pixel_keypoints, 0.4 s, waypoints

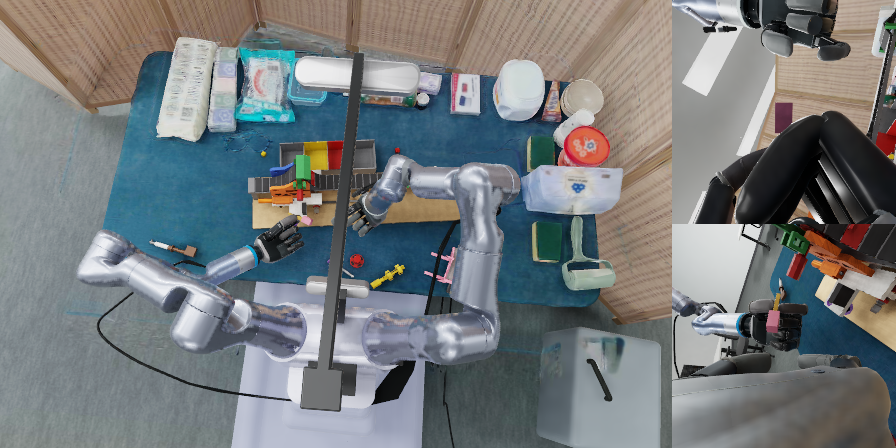R -2 -6 1196, -92 23 31, 28 -13 95, 25, tips -11 100 117, -23 128 134, -28 81 85, -45 82 78, -63 85 73. L -96 -20 1211, 58 -76 -29, 38 -6 92, 5, tips -7 96 111, 14 109 142, 16 84 79, 34 89 74, 51 87 66. Camera 1304, 0 -29 -96

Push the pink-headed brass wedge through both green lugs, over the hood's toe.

R551484465501494473508486477t500500500i500500500 L453540495472482480469484486t500500500i500500500m500500500
